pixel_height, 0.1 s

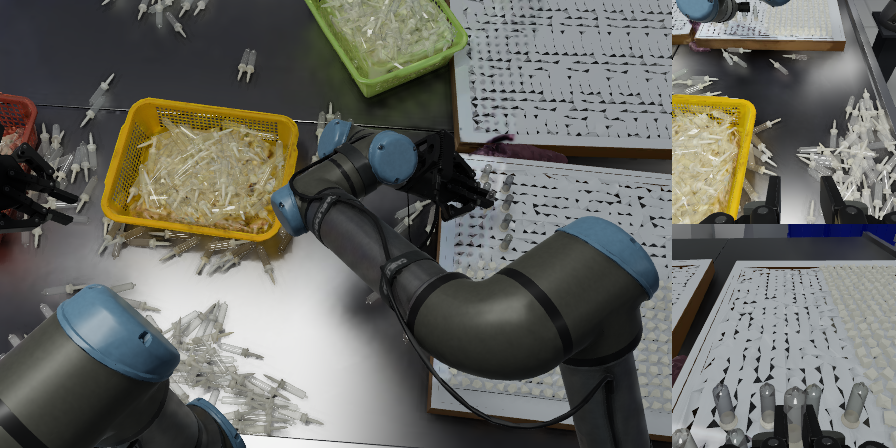R 264 1163 599, 88 47 -9, -11 0 -99, 12. L -391 954 477, 72 69 -6, -8 -1 -100, 29. Camera 1273, 0 90 43, 100 0 0

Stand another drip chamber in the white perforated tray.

R484200104500500500488 L065208319500500500501
